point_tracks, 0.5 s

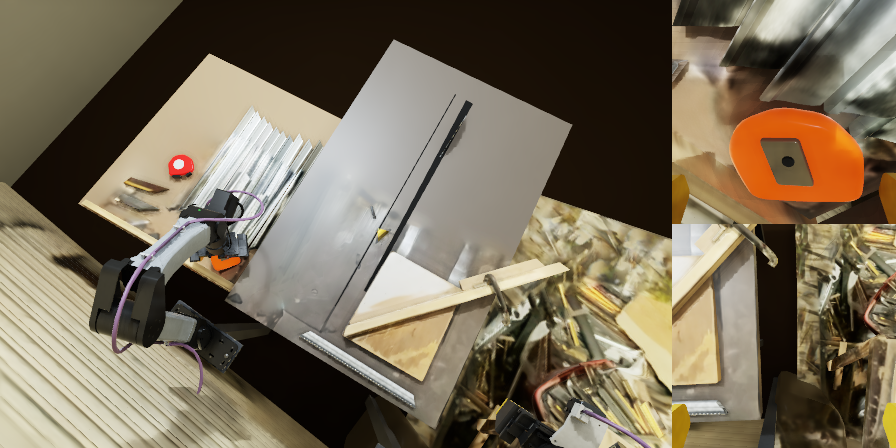R 352 348 650, 24 -13 96, 85 51 -14, 93. L -312 78 1020, -17 33 93, 97 -9 21, 92. Camera 1017, 0 -25 -97
0: (563.0, 479.2, 0.534)
1: (509.3, 406.0, 0.658)
2: (569.8, 443.9, 0.642)
10: (215.4, 240.0, 0.909)
11: (242.3, 250.4, 1.032)
12: (199.7, 254.9, 1.009)

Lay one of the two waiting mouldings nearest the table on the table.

0: (562.9, 479.3, 0.534)
1: (509.3, 406.0, 0.658)
2: (569.8, 444.0, 0.642)
10: (217.7, 238.1, 0.924)
11: (243.6, 251.2, 1.046)
12: (201.0, 254.9, 1.021)
